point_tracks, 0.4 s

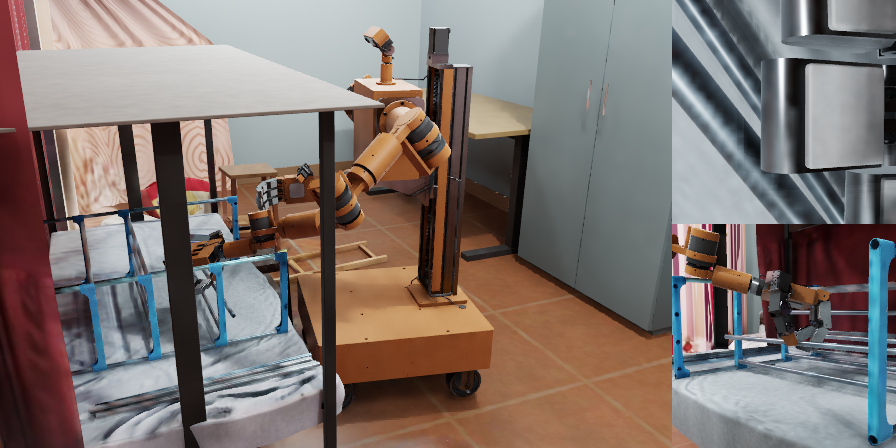R -180 -140 2565, 23 22 -95, 56 -83 -6, 114, tips -131 -31 146, -225 -161 110, -204 -194 105, -174 -219 94. L -404 188 2048, 41 79 47, -76 58 -31, 0, tips -138 68 119, -121 91 109, -66 83 91, -45 108 82. Base. Camera 964, 0 -94 -34
0: (286.1, 183.8, 2.679)
1: (281.4, 202.7, 2.569)
2: (300.1, 174.7, 2.561)
3: (-0.131, -0.031, 0.146)
4: (-0.225, -0.161, 0.110)
5: (-0.204, -0.194, 0.105)
6: (-0.174, -0.219, 0.094)
10: (189.4, 254.2, 1.992)
11: (206.2, 285.0, 2.045)
12: (211.3, 281.1, 2.051)
13: (-0.138, 0.068, 0.119)
14: (-0.121, 0.091, 0.109)
15: (-0.066, 0.083, 0.091)
16: (-0.045, 0.108, 0.082)
base: (0.000, 0.000, 0.000)

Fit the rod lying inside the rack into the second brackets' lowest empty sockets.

0: (286.1, 183.8, 2.679)
1: (281.5, 202.6, 2.569)
2: (300.1, 174.7, 2.561)
5: (-0.203, -0.194, 0.105)
10: (188.6, 254.9, 1.992)
11: (205.5, 285.6, 2.045)
12: (210.7, 281.8, 2.051)
14: (-0.121, 0.091, 0.110)
15: (-0.067, 0.084, 0.091)
